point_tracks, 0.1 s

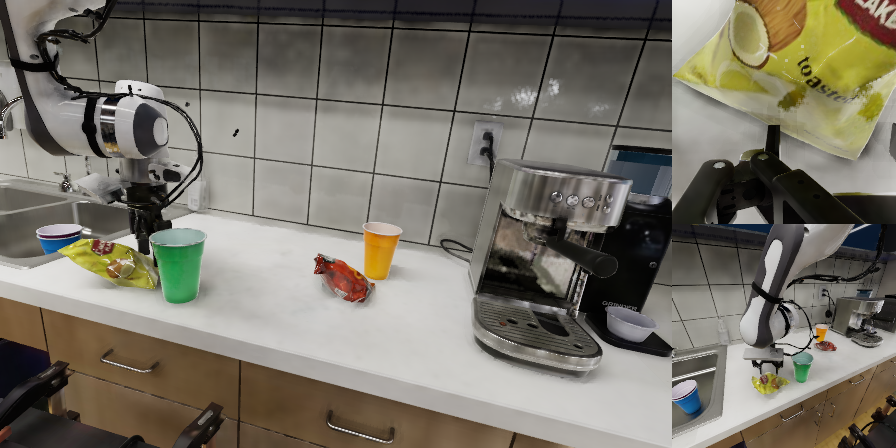R -393 73 700, -10 95 28, -78 -25 58, 70. Camera 329, 10 -95 -28
0: (148.0, 203.6, 0.666)
1: (161.5, 265.0, 0.674)
2: (142.5, 252.0, 0.725)

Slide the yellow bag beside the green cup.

0: (155.4, 197.4, 0.676)
1: (168.6, 257.9, 0.684)
2: (149.3, 245.6, 0.736)
